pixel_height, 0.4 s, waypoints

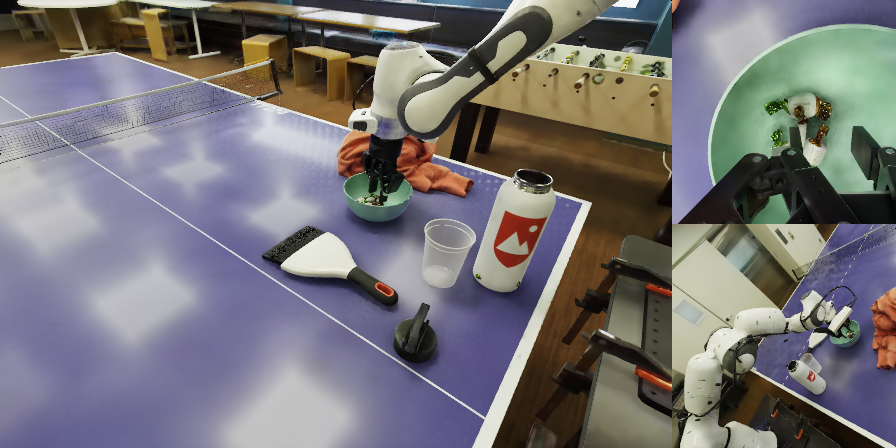R 117 460 780, -3 100 9, 50 9 -86, 42. Camera 506, 1 58 81, 100 -2 0

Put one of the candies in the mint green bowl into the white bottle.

R373201019502503501501
